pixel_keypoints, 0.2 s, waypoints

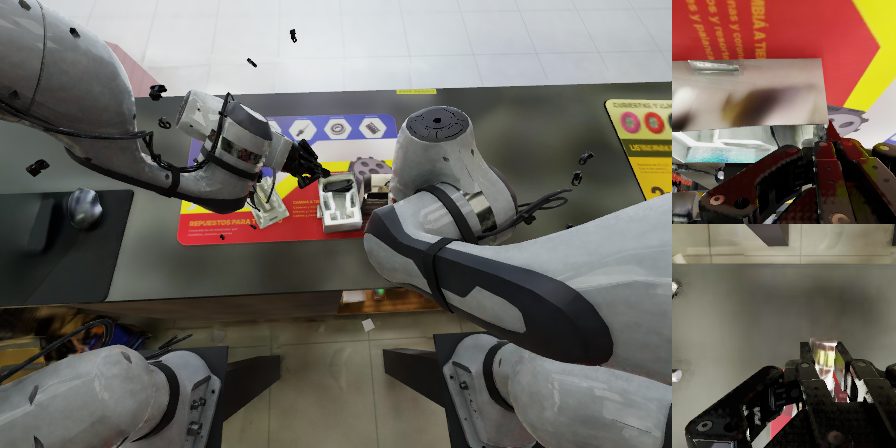R 145 41 638, 8 46 89, -99 10 4, 21. L -29 -127 744, 67 20 72, -12 -92 36, 2. Camera 711, 2 -36 -93

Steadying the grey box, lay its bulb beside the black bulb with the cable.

R604495510597531511587532510 L452399501488415504489433497
